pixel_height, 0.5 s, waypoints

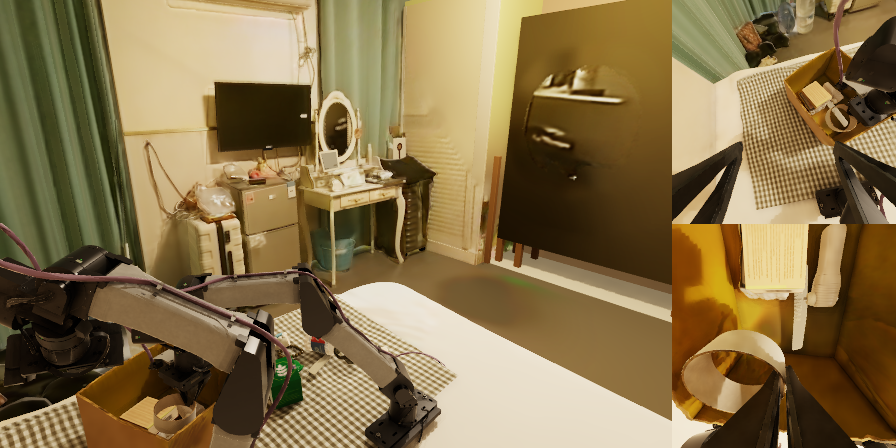R -308 624 692, -9 100 -3, 48 7 87, 5. L -414 410 530, -40 76 51, 86 13 49, 89. Camera 772, 0 32 95, 100 0 0

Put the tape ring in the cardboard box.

R193424082503499489495 L071364362500500500501
